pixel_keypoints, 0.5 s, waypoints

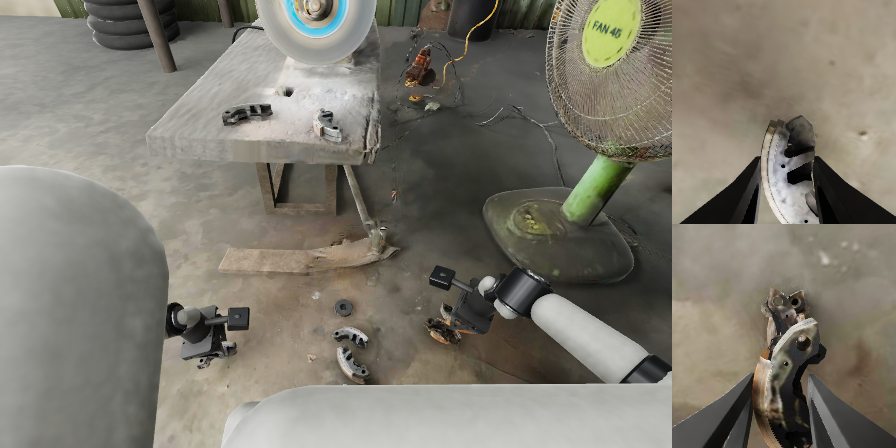R 269 210 734, -21 57 79, 55 -60 58, 33. L -255 274 737, 26 65 71, 15 70 -70, 32. Base. Camera 775, 0 -69 -72

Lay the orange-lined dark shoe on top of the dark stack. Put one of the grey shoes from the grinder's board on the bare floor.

R652609500620647513622636487 L355642501386684518387671487 B500500500
